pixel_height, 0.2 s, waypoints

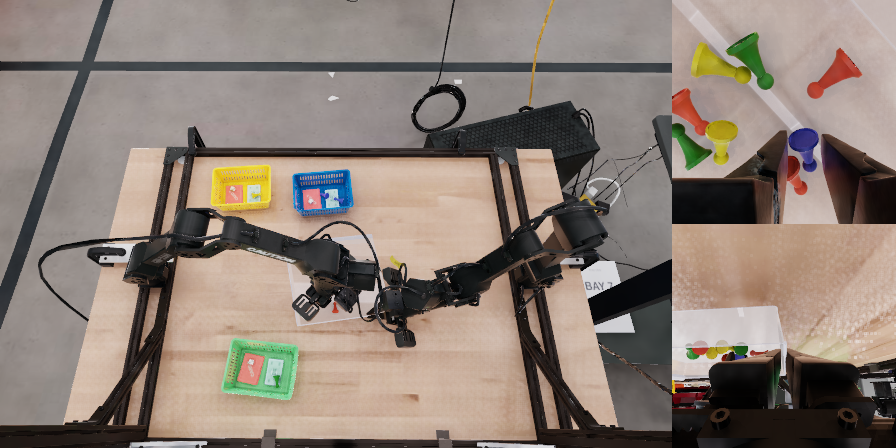R 79 1003 218, -77 63 -12, 13 -2 -99, 2. L -27 1019 276, 0 100 0, -66 0 -75, 15. Camera 1036, -1 91 41, 100 1 0

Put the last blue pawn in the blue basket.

R372315032500500500498 L327292028500500500485
